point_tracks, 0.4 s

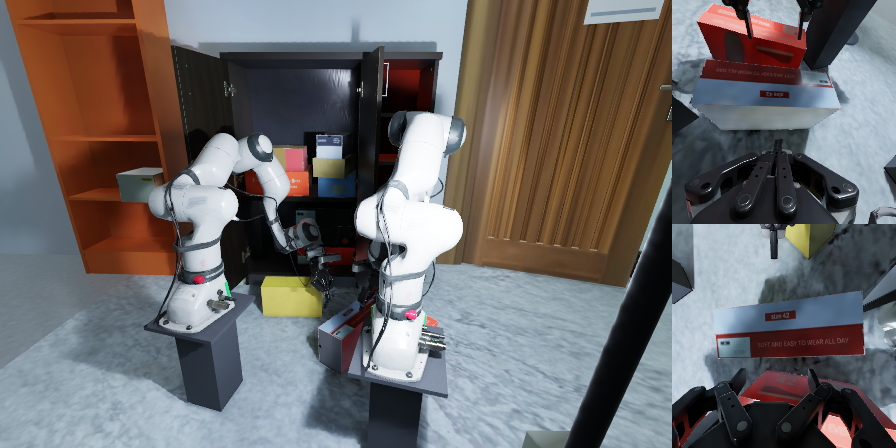R 126 326 1195, -24 93 29, 67 -6 74, 90. L -35 313 1328, 28 93 -25, -69 1 -72, 1. Camera 921, 1 -94 -33
0: (377.2, 281.4, 1.161)
1: (359.9, 312.6, 1.155)
2: (376.9, 305.1, 1.236)
10: (320.3, 270.3, 1.358)
11: (326.1, 297.8, 1.320)
12: (329.5, 296.9, 1.335)

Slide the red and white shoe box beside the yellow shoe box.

0: (379.1, 298.2, 1.170)
1: (361.4, 329.0, 1.162)
2: (376.5, 320.0, 1.248)
10: (323.2, 280.1, 1.340)
11: (330.8, 307.9, 1.303)
12: (334.3, 306.7, 1.317)
